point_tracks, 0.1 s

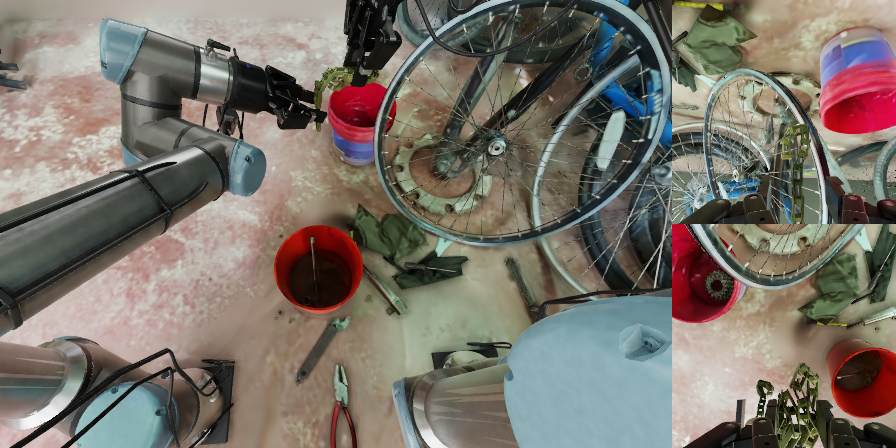R 30 -248 463, -25 50 83, 32 85 -42, 35. L -38 -227 554, 80 -2 60, -32 -85 41, 48. Camera 743, 3 -45 -89
0: (383.3, -17.4, 0.363)
1: (348.9, 61.0, 0.474)
2: (360.8, 82.4, 0.451)
10: (256.5, 90.9, 0.482)
11: (311.3, 95.4, 0.568)
12: (321.6, 119.6, 0.540)

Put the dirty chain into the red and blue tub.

0: (383.1, -17.4, 0.363)
1: (352.4, 67.6, 0.467)
2: (356.8, 75.5, 0.459)
10: (259.2, 91.1, 0.485)
11: (313.4, 95.5, 0.570)
12: (323.7, 119.5, 0.543)
